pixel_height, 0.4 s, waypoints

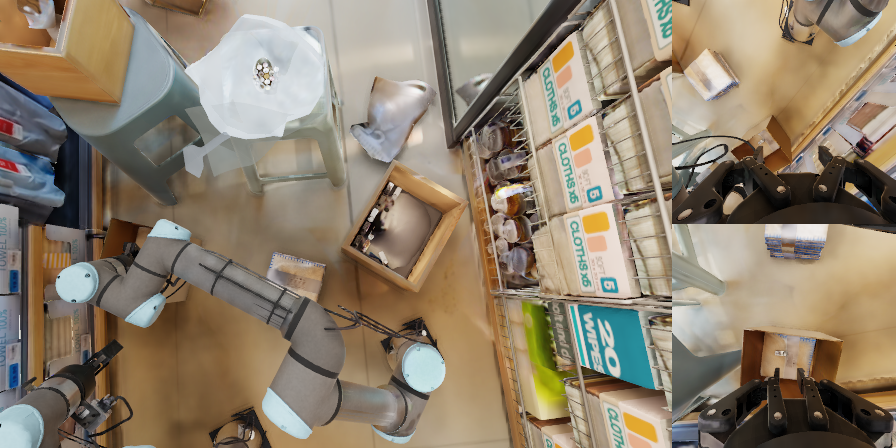R -536 1095 40, -9 98 15, -13 13 -98, 32. L -518 917 -173, -14 97 19, -73 3 -69, 88. Camera 1341, 0 99 14, 100 0 0

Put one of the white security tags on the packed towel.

done
